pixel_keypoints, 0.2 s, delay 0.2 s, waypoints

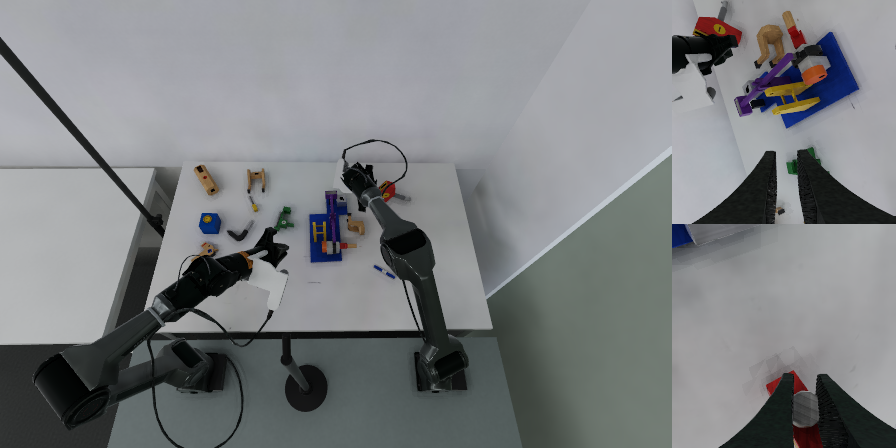R 110 -101 1121, 26 11 96, 17 -98 7, 17. L -132 63 837, 47 -18 86, -30 89 35, 16. Camera 980, 1 -50 -87

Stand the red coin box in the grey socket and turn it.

R527443500533459500535450499 L412558500444549501449526498
